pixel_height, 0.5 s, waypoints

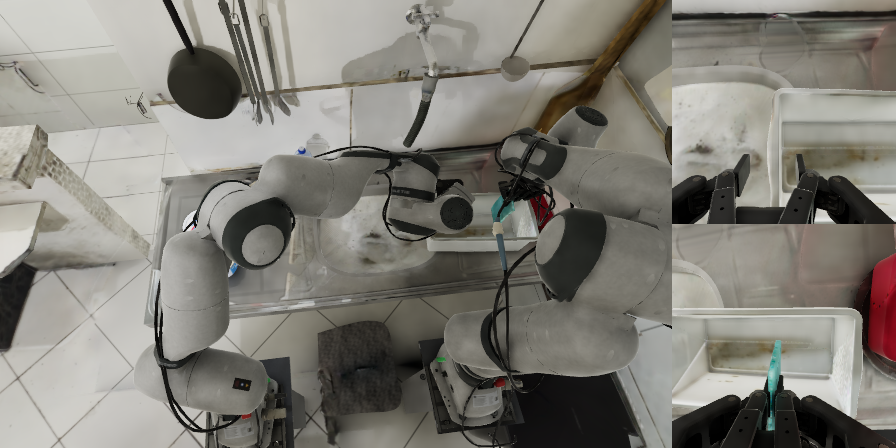R 477 938 560, -11 99 1, 99 11 -3, 7. L 259 987 539, 8 88 46, 100 -7 -2, 51. Camera 1135, -2 88 47, 100 2 0

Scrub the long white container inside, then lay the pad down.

R509202196499500500494 L430217149500500500499
